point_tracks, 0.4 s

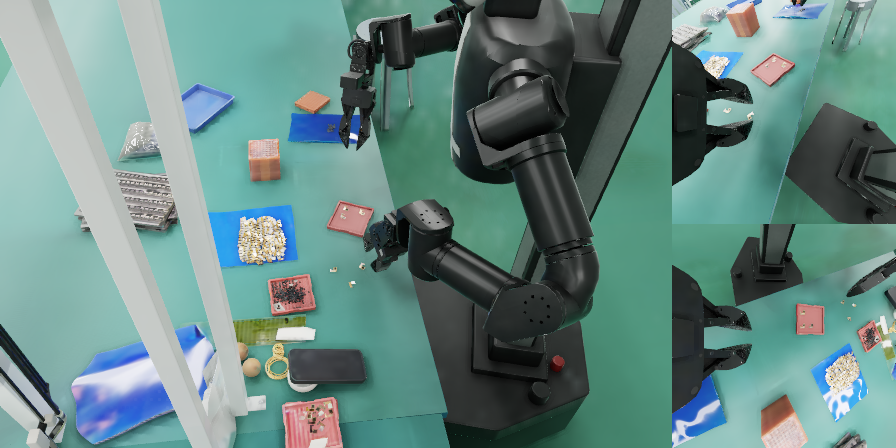R 46 -217 1573, -12 89 43, -95 -23 22, 24. L 83 79 1361, -21 32 92, 32 92 -25, 31. Camera 1083, 0 -69 -73
0: (358.4, 102.5, 1.521)
1: (360.3, 147.0, 1.568)
2: (345.0, 143.8, 1.578)
10: (385.7, 242.1, 1.250)
11: (374.5, 266.9, 1.354)
12: (367.4, 247.1, 1.367)

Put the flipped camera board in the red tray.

0: (358.4, 102.5, 1.521)
1: (360.4, 147.0, 1.568)
2: (344.8, 143.7, 1.578)
10: (364.0, 243.2, 1.246)
11: (372.8, 264.2, 1.353)
12: (356.0, 251.3, 1.366)
